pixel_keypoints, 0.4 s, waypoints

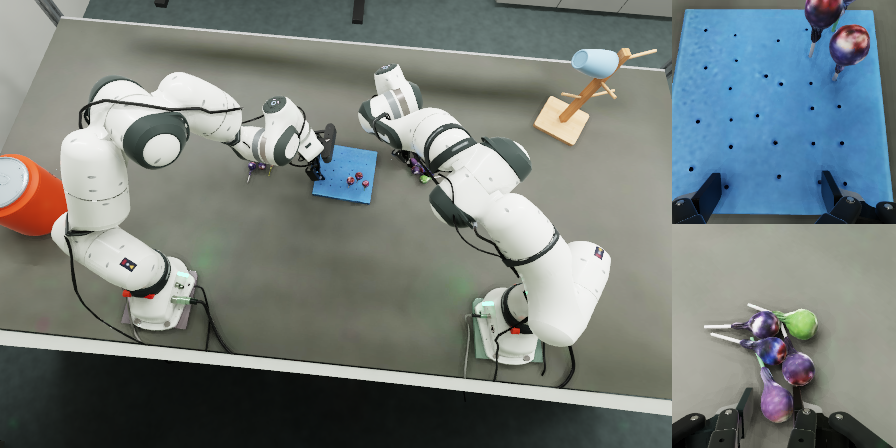R 270 -220 1352, 36 65 67, -71 66 -25, 36. L -40 -192 1332, 35 36 86, -14 93 -34, 85. Camera 1206, 2 -34 -94

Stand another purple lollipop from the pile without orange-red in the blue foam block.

R570365499581404495577409502 L474388500486434502490398499
